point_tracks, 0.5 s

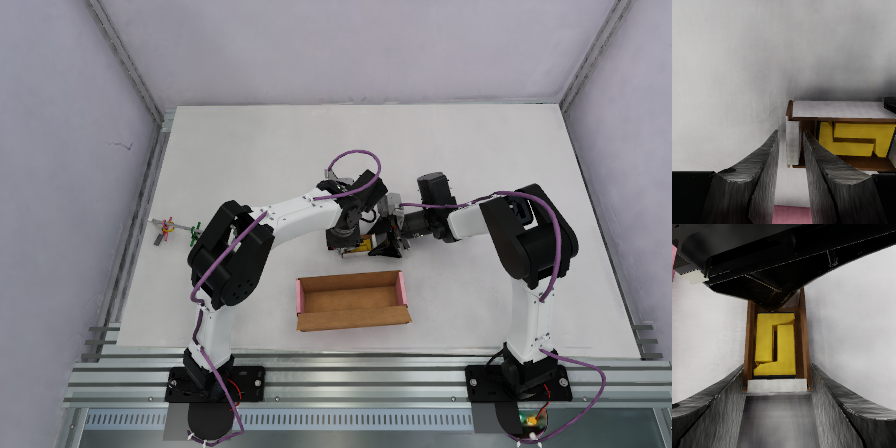R 82 45 1042, -94 24 25, -9 -86 50, 45. L 13 50 1039, -5 16 99, 99 -9 6, 18. Camera 946, -4 -50 -87
0: (421.2, 231.0, 1.012)
1: (372.7, 255.5, 1.026)
2: (369.2, 231.1, 1.058)
10: (344.6, 238.9, 0.921)
11: (349.3, 244.8, 1.040)
12: (333.4, 246.2, 1.038)

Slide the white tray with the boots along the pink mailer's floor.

0: (421.2, 231.1, 1.012)
1: (372.5, 254.2, 1.028)
2: (369.4, 232.3, 1.057)
10: (344.5, 237.9, 0.918)
11: (349.8, 243.4, 1.037)
12: (334.3, 245.0, 1.035)
